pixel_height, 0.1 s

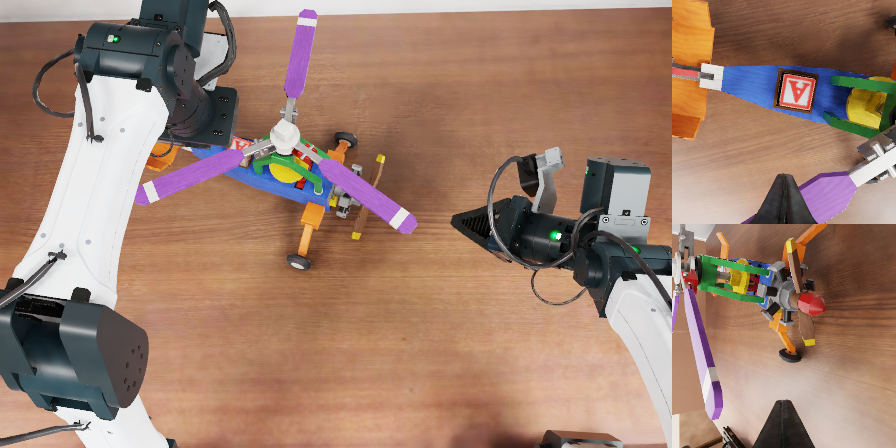R 153 731 282, -77 49 40, 54 84 1, 0. L -163 683 384, 4 96 26, 99 0 -15, 0. Camera 904, -1 93 36, 100 1 0

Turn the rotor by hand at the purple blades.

R463221173500500500500 L212143196500500500500
